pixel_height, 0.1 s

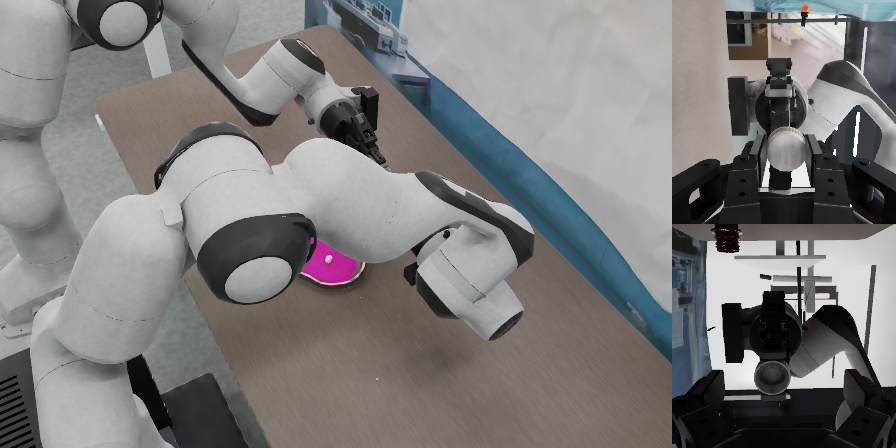R 83 863 824, -50 -1 87, -87 -1 -50, 85. L 69 857 866, 48 1 -88, 1 -100 0, 28. Camera 1105, -1 76 65, 100 1 0

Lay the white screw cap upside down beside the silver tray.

R383181248499502500501 L374170248499500500472
